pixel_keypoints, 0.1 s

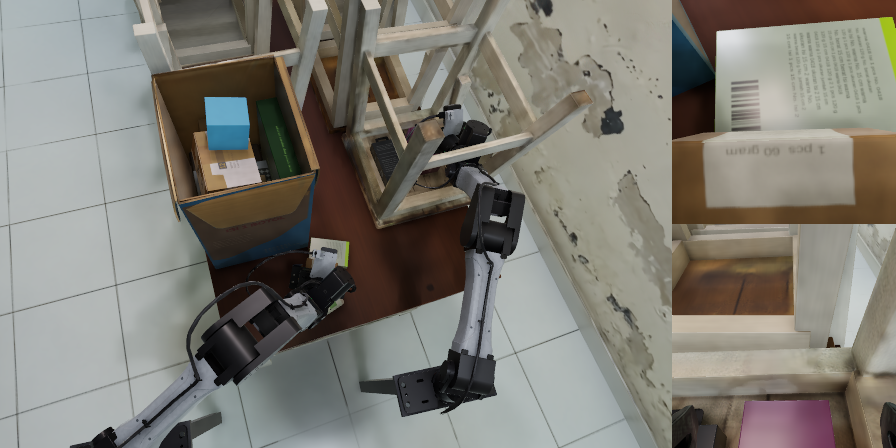R 277 -284 1161, -32 -68 66, 95 -23 23, 90. L -44 128 1084, 1 -32 95, 98 18 5, 97. Camera 1082, 11 -37 -92

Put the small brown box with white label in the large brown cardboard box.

R616388500577360499613349501 L483601499508573498463562499
